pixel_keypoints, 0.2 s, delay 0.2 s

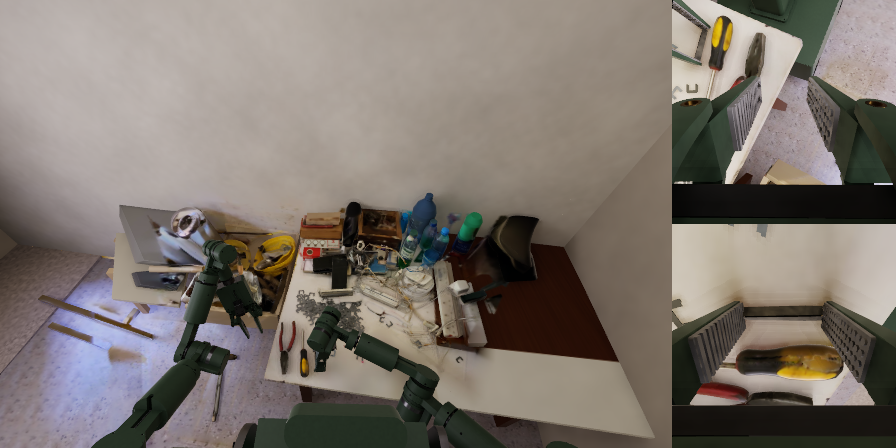R -72 504 1140, -17 69 70, 12 72 -69, 63. L -288 376 1077, 27 88 40, -93 34 -13, 38. Camera 1185, 2 -69 -72

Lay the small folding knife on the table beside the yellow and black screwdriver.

R485682500480682505482723496 L405620500410665499428654501
